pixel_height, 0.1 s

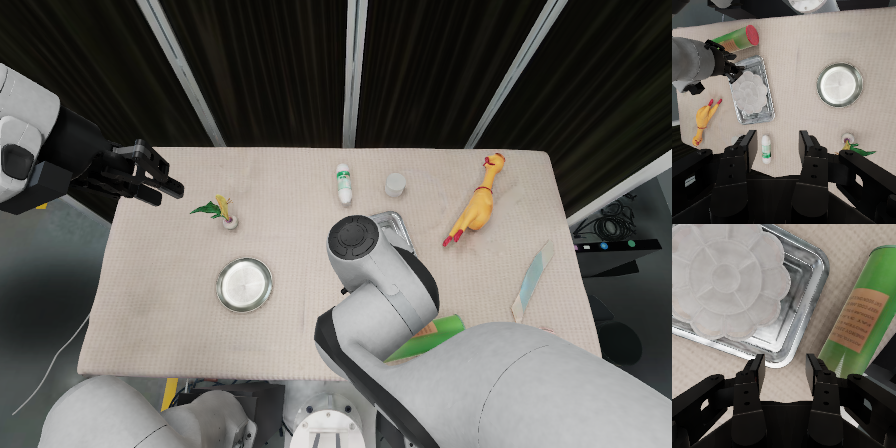R 85 764 154, 18 98 -4, 63 -15 -77, 38. L -245 453 238, 46 89 0, -89 46 -5, 38. Camera 893, 1 92 39, 100 -1 0

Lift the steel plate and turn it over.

R349284132494470531490 L160192439500500500500
